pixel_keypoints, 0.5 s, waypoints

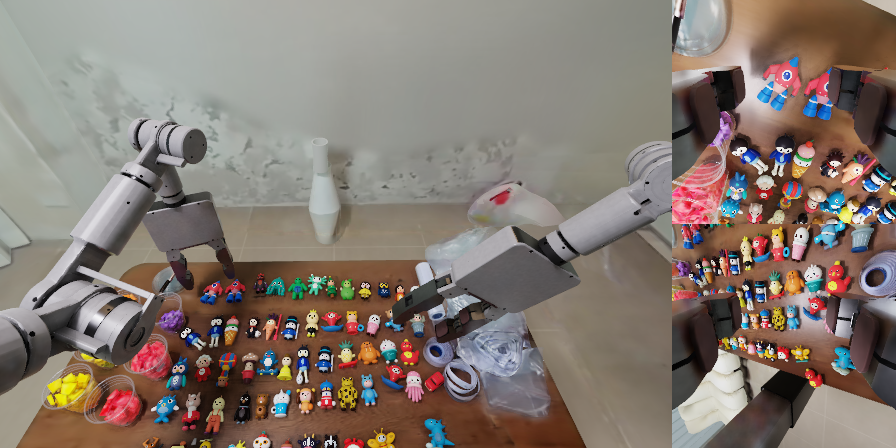R 173 207 659, -53 58 62, 84 45 30, 101. L -362 155 921, 0 73 68, 95 -21 22, 101. Base. Camera 801, -1 -73 -68

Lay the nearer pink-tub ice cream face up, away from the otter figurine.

R628612500561634501604664498 L363542495394564520355606469 B500500500
